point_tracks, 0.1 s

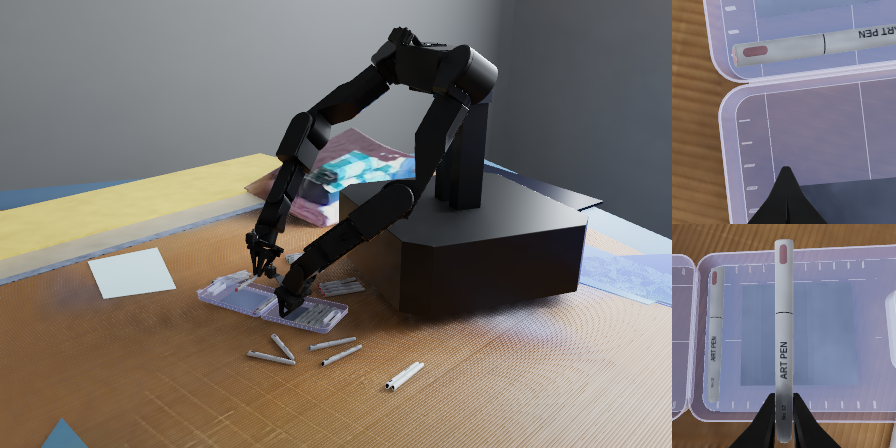R -235 147 1959, -24 96 -17, -90 -16 41, 11. L -150 253 1833, -39 79 48, 53 -24 82, 0. Camera 881, 0 -94 -34
0: (268.2, 234.6, 1.979)
1: (262.2, 273.8, 1.952)
2: (253.5, 271.8, 1.965)
10: (298.2, 282.1, 1.775)
11: (284.9, 312.6, 1.841)
12: (280.7, 315.0, 1.825)

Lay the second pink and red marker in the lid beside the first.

0: (264.7, 236.3, 1.974)
1: (256.6, 275.1, 1.950)
2: (251.0, 273.8, 1.958)
10: (298.9, 282.8, 1.777)
11: (286.6, 313.7, 1.843)
12: (282.4, 316.2, 1.826)
